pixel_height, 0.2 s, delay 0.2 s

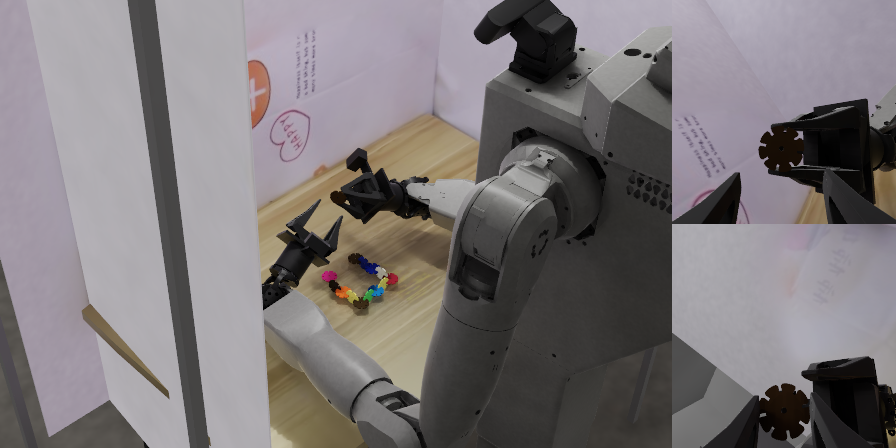R 10 1328 1631, -73 -45 -50, -57 81 10, 31. L -16 1343 1596, 54 -41 74, 78 57 -25, 50. Camera 1542, 0 65 76, 100 0 0

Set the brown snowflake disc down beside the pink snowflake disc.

R341193216499501502496 L328210201501501501502
